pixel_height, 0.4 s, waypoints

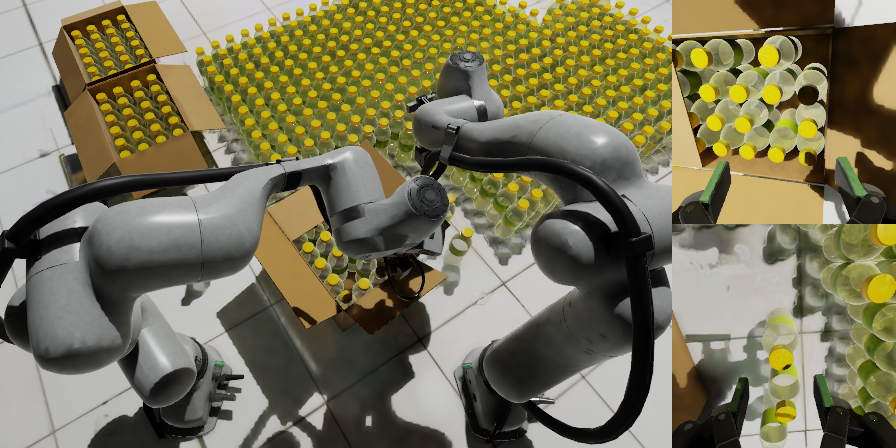R 259 914 689, 0 100 1, 87 -1 49, 62. L 81 845 385, -15 97 18, 57 24 -79, 91. Camera 1144, -1 88 48, 100 1 0

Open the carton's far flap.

R434162230500500500501 L329207267546500532500
